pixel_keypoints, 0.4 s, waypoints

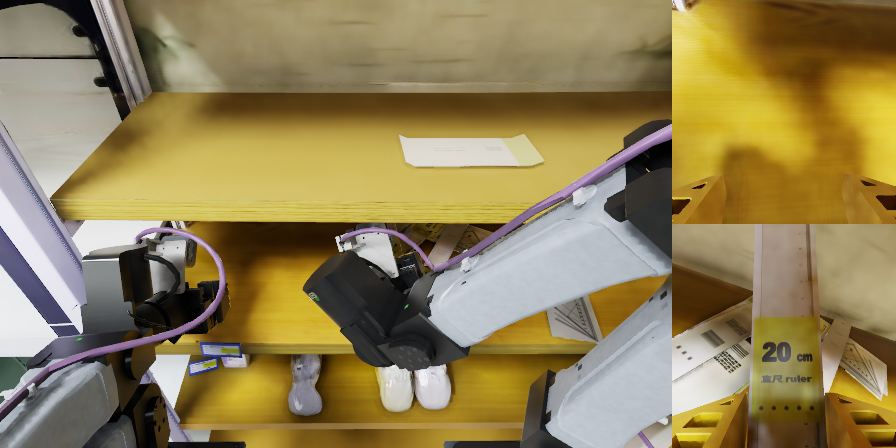R 86 60 592, 21 -38 90, 89 -30 -34, 34. L -210 106 605, 13 -12 99, 99 -7 -13, 55. Camera 526, -1 -76 -65

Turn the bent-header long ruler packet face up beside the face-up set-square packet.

R581616534579548514604538513 L316639497392591485345584497
